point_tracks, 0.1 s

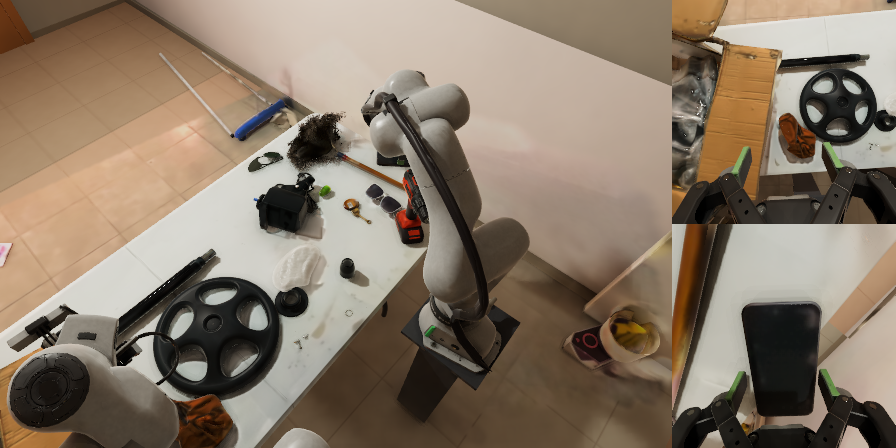R 239 -256 1578, 0 60 80, 7 -79 60, 90. L -399 262 715, -36 30 88, 66 -59 47, 90. Camera 1125, 0 -60 -80
0: (404.4, 130.2, 1.483)
1: (400.5, 165.9, 1.545)
2: (400.0, 145.3, 1.612)
10: (87.8, 381.4, 0.609)
11: (128.5, 355.5, 0.740)
12: (67.9, 405.1, 0.689)

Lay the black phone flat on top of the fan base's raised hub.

0: (404.3, 131.3, 1.487)
1: (400.4, 166.8, 1.550)
2: (399.8, 146.1, 1.616)
